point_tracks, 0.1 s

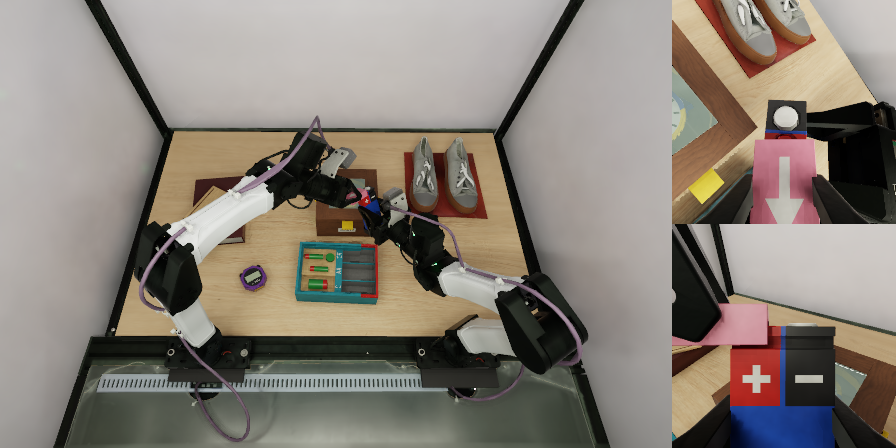R 85 -44 909, -62 -60 50, 78 -50 37, 42. L 40 -69 870, 74 14 66, 61 26 -75, 31. Camera 961, 1 -50 -86
0: (404.7, 236.0, 0.849)
1: (360.6, 212.3, 0.898)
2: (379.2, 200.2, 0.921)
10: (313.2, 184.7, 0.791)
11: (359.7, 197.3, 0.851)
12: (346.0, 193.0, 0.889)

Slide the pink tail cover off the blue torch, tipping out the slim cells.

0: (404.9, 236.0, 0.852)
1: (367.5, 208.0, 0.909)
2: (373.5, 204.3, 0.916)
10: (308.3, 191.5, 0.783)
11: (349.8, 203.3, 0.858)
12: (344.2, 201.7, 0.873)
